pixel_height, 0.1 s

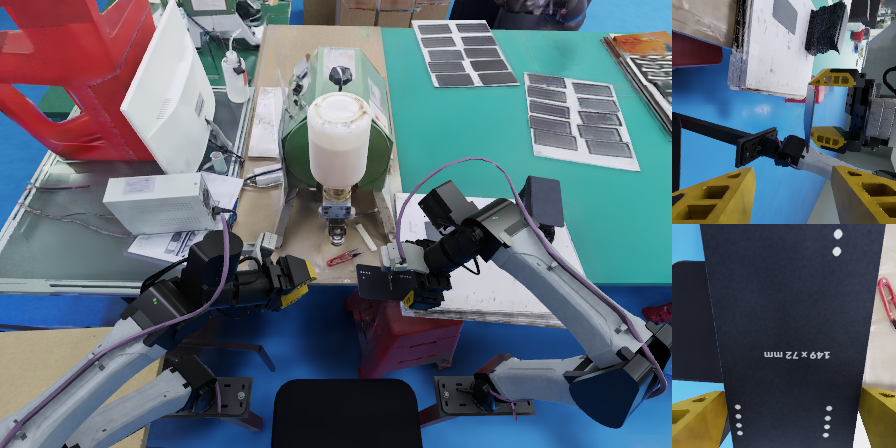R 152 650 291, -47 88 -6, -10 1 100, 71. L -39 601 268, 85 44 29, 41 -90 15, 43. Camera 868, 2 84 55, 100 -2 0

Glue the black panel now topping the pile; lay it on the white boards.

R389283223498487506493 L306282267500500500499
